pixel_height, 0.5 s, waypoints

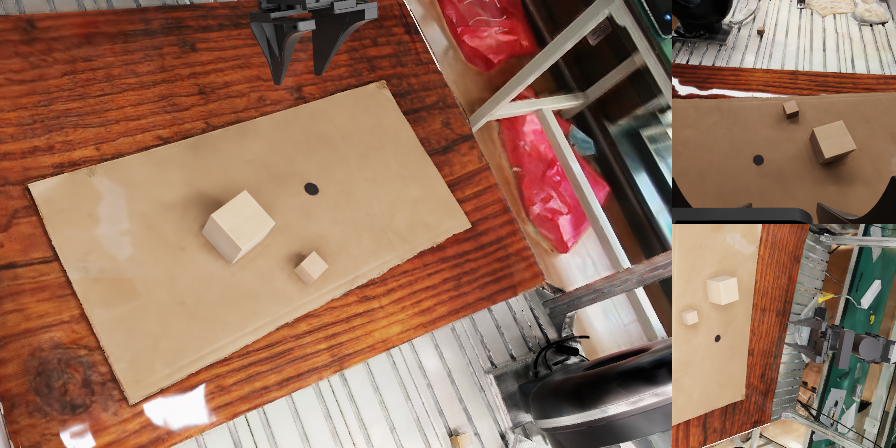R 188 556 474, 38 66 -65, -87 0 -50, 56. Camera 753, 36 83 42, 92 -39 0

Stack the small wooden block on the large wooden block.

R306208106501470502499
